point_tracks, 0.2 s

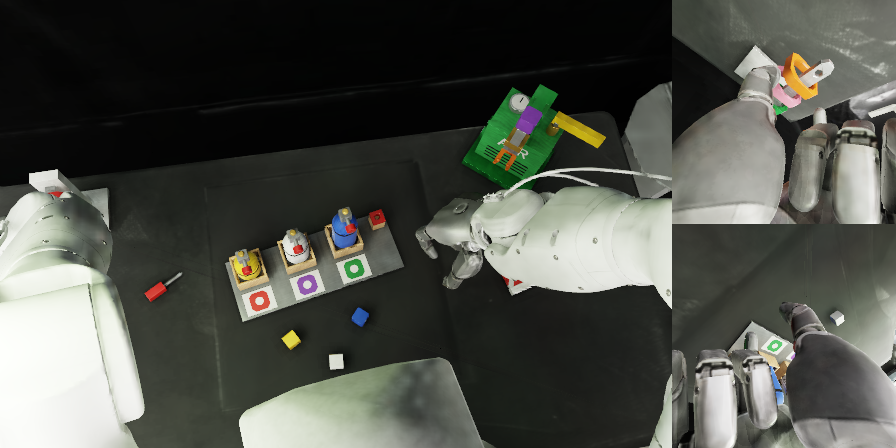R 168 67 960, 5 58 81, 32 76 -56, 40, tips -55 -70 201, -52 -119 200, -27 -76 100, -7 -79 93, 14 -82 85. L -432 51 912, 0 33 94, -99 15 -6, 59, tips -53 61 198, -51 131 199, -26 77 98, -6 78 94, 16 80 88. Camera 1028, 0 -33 -94
0: (451.3, 221.9, 0.862)
1: (435.8, 251.4, 0.977)
2: (451.7, 282.3, 0.943)
3: (-0.055, -0.070, 0.201)
4: (-0.052, -0.119, 0.200)
5: (-0.027, -0.076, 0.100)
6: (-0.007, -0.079, 0.093)
7: (0.014, -0.082, 0.085)
10: (4.0, 232.4, 0.799)
11: (18.1, 262.3, 0.910)
12: (71.8, 254.0, 0.914)
13: (-0.053, 0.061, 0.198)
14: (-0.051, 0.131, 0.199)
15: (-0.026, 0.077, 0.098)
16: (-0.006, 0.078, 0.094)
17: (0.016, 0.080, 0.088)

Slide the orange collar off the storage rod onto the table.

0: (451.3, 221.9, 0.862)
1: (435.5, 250.8, 0.977)
2: (452.0, 282.9, 0.942)
4: (-0.051, -0.118, 0.200)
10: (7.9, 234.8, 0.808)
11: (20.7, 264.2, 0.919)
12: (75.3, 255.8, 0.923)
13: (-0.053, 0.062, 0.198)
14: (-0.051, 0.130, 0.199)
15: (-0.026, 0.077, 0.099)
